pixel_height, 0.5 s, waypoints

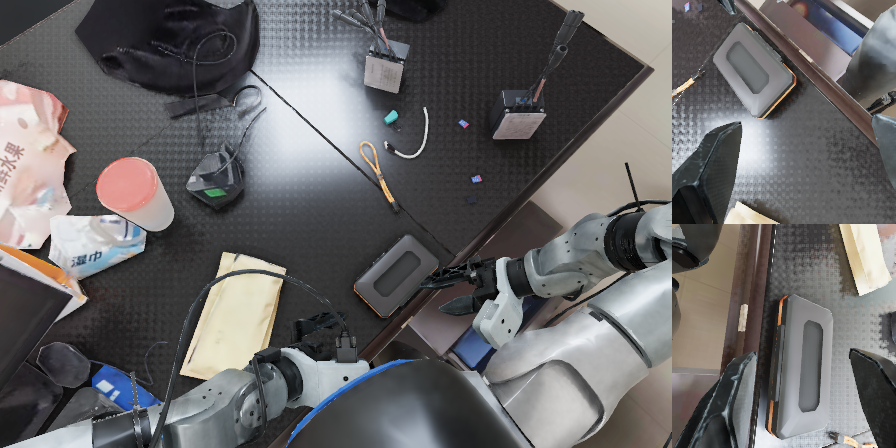R 141 652 142, -79 61 -8, -57 -68 47, 50. L 11 614 71, 61 70 38, 5 45 -89, 69. Camera 722, 0 93 36, 100 0 0

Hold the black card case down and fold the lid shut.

R447290091497501499520 L346349117498501497514
